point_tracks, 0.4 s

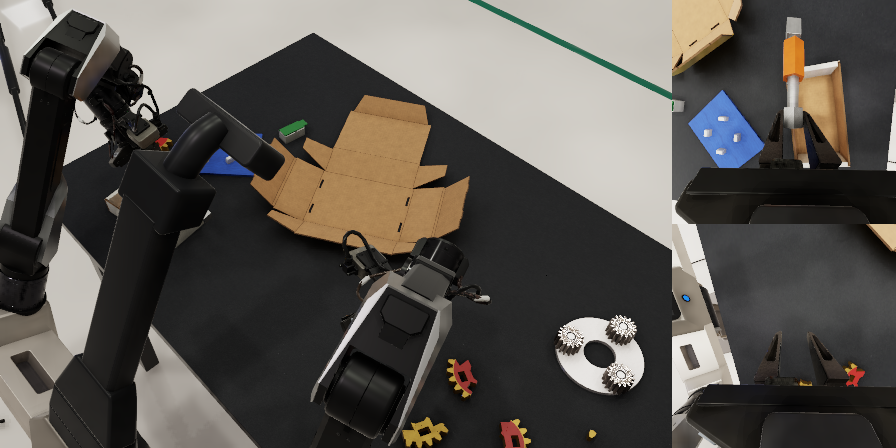R 37 152 975, -38 25 89, 85 -29 44, 35. L -325 -89 1230, 52 77 37, -69 64 -35, 22. Camera 964, 0 -65 -76
0: (398.0, 315.8, 0.868)
1: (345.4, 332.7, 0.963)
2: (376.1, 319.6, 0.987)
10: (122.1, 124.4, 1.185)
11: (154.5, 183.7, 1.223)
12: (171.9, 170.0, 1.237)

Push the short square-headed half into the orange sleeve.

0: (398.1, 314.9, 0.867)
1: (345.5, 331.6, 0.962)
2: (376.4, 318.3, 0.986)
10: (103.4, 123.8, 1.196)
11: (143.0, 177.6, 1.239)
12: (150.8, 170.8, 1.247)
